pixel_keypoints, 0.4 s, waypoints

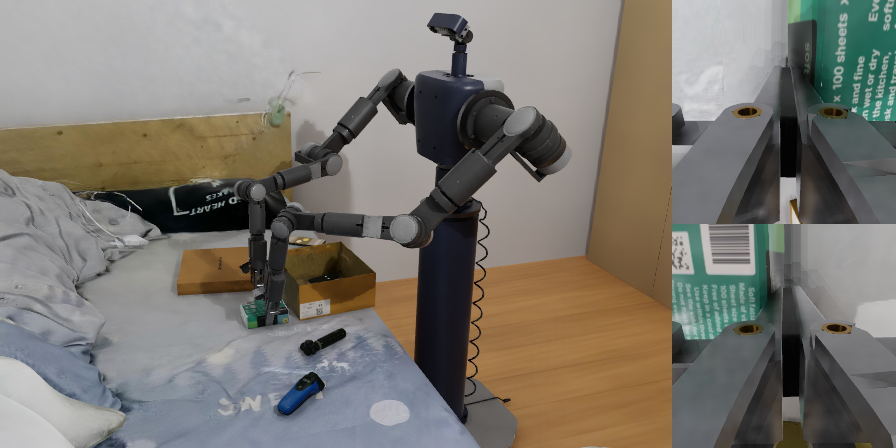R -235 236 1961, 0 99 15, -34 -14 93, 0. L -193 277 1865, -16 80 58, -30 -60 74, 0. Camera 926, 0 -94 -34

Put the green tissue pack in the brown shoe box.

R422558500424617499422615499 L438597500433638500434647501
